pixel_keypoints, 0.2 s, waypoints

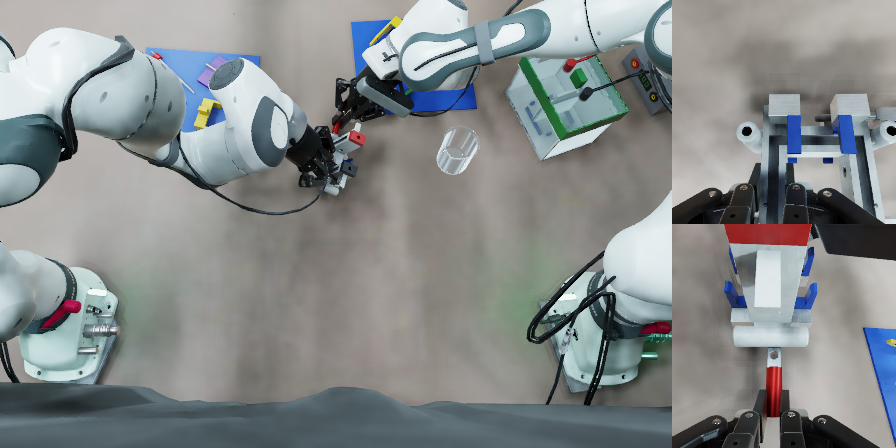R 10 -230 1236, -58 52 62, -81 -37 -45, 14. L -6 -103 1149, 49 38 79, 26 -92 28, 21. Camera 1146, 1 -29 -96

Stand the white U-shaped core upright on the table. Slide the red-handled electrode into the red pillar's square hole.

R539296492509353493502346498 L466384502498419499496432504
